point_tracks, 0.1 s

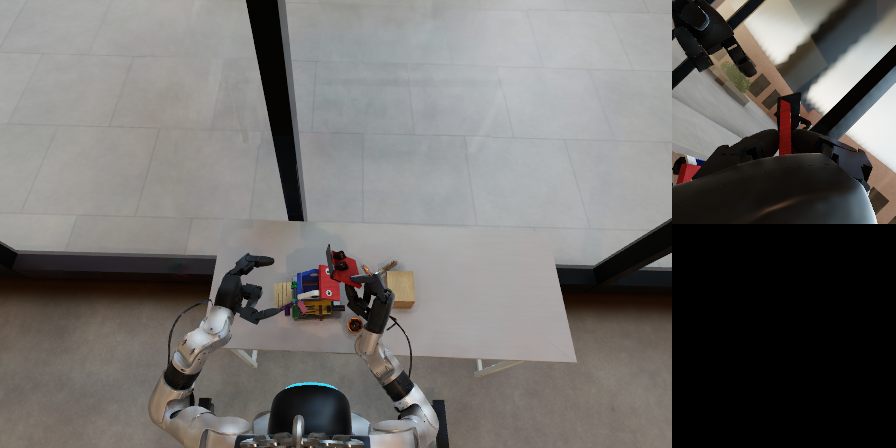R 31 124 876, -79 -62 1, 55 -71 -43, 9, tips -19 82 125, -19 96 121, -51 43 53. L -131 123 837, 98 -19 3, -18 -90 39, 92, tips 23 22 126, 24 125 126, 47 33 51. Camera 1110, 2 -45 -89
0: (394.0, 315.3, 0.875)
1: (346.6, 285.4, 0.882)
2: (354.2, 276.8, 0.870)
3: (-0.019, 0.082, 0.125)
4: (-0.019, 0.096, 0.121)
5: (-0.051, 0.043, 0.053)
10: (215.5, 294.3, 0.834)
11: (269.5, 257.8, 0.859)
12: (276.2, 309.7, 0.815)
13: (0.023, 0.022, 0.126)
14: (0.024, 0.125, 0.126)
15: (0.047, 0.033, 0.051)

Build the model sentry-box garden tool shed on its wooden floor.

0: (384.2, 320.2, 0.881)
1: (338.1, 290.4, 0.874)
2: (343.4, 285.1, 0.864)
10: (227.7, 296.7, 0.856)
11: (280.0, 260.1, 0.886)
12: (286.8, 311.7, 0.829)
